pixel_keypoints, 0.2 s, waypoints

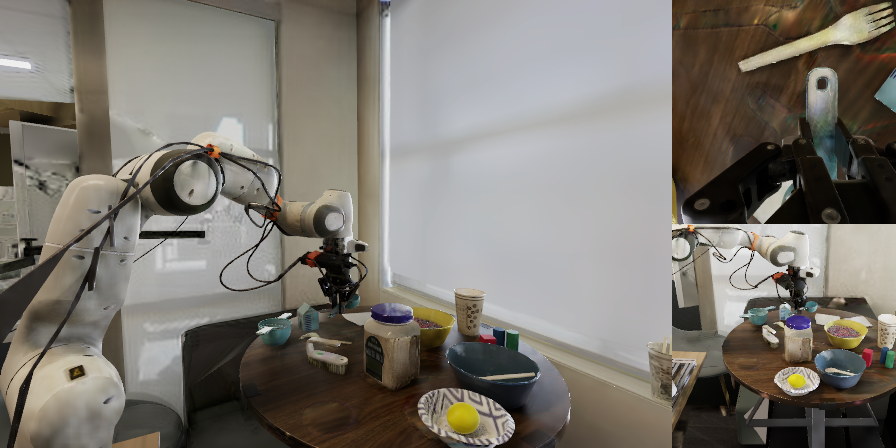R 6 249 964, 1 99 10, -82 -5 57, 22. Camera 390, 0 -100 -6

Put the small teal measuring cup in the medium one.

R502565506505626511499623498
